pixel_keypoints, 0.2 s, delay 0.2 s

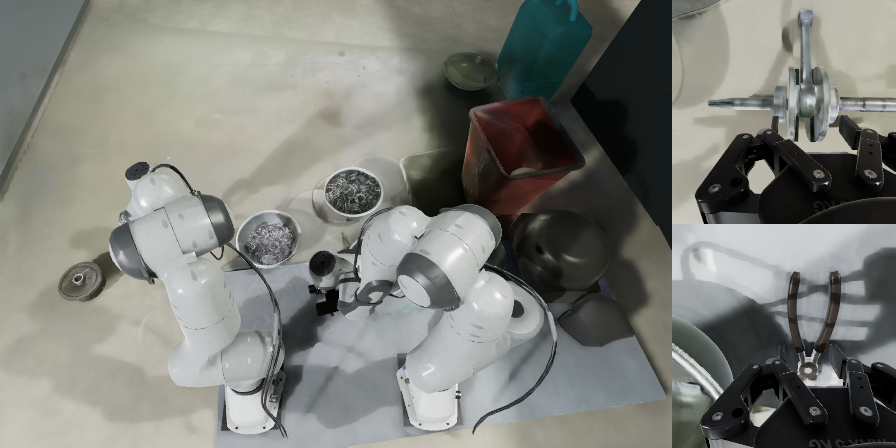R -15 227 1257, 5 37 93, -97 25 -4, 53. L -546 0 1301, -2 43 90, -97 20 -12, 71. Camera 1217, 0 -50 -87

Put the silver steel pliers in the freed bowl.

R493587500499596499492599500 L341470469344501469364490471
